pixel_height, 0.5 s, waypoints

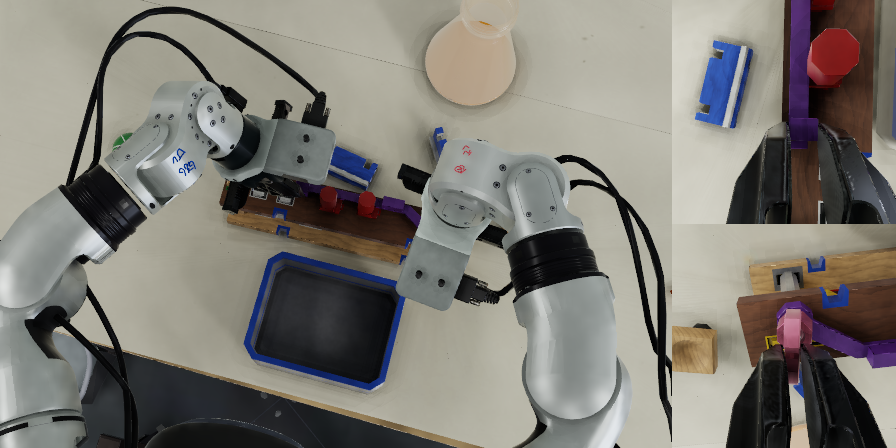R 105 802 205, -1 100 0, -93 -1 37, 7. L -38 826 259, 48 87 -12, -24 0 -97, 12. Camera 918, 0 97 25, 100 0 0

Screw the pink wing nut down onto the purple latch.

R443232113493578506499 L299186090499500500488
